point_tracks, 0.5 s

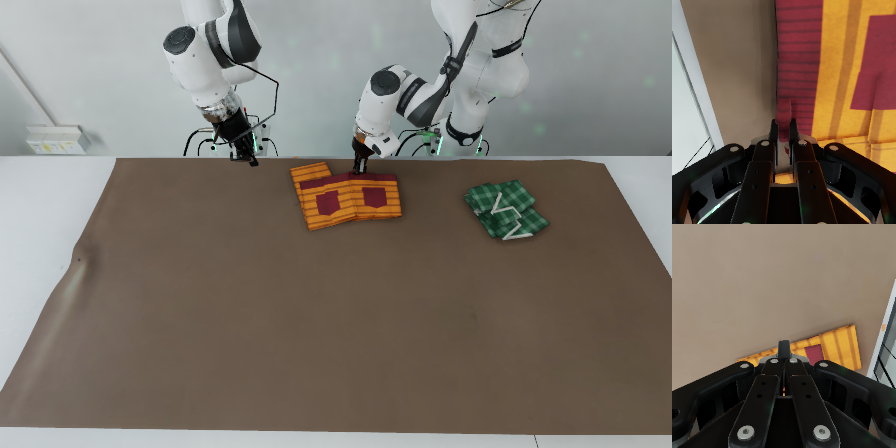R -217 -163 1002, 24 57 79, 7 -82 57, 0. L 63 -166 1165, -14 46 88, -7 88 -47, 11. Camera 879, 1 -59 -81
0: (232.6, 127.0, 0.908)
1: (252.6, 164.8, 0.996)
2: (254.1, 159.3, 1.008)
10: (365.1, 144.7, 1.060)
11: (356.5, 174.0, 1.158)
12: (357.0, 165.6, 1.172)

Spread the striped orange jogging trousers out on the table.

0: (232.6, 127.0, 0.908)
1: (252.6, 164.9, 0.996)
2: (254.1, 159.3, 1.008)
10: (373.1, 131.1, 0.922)
11: (363.0, 165.2, 1.020)
12: (362.9, 159.4, 1.030)
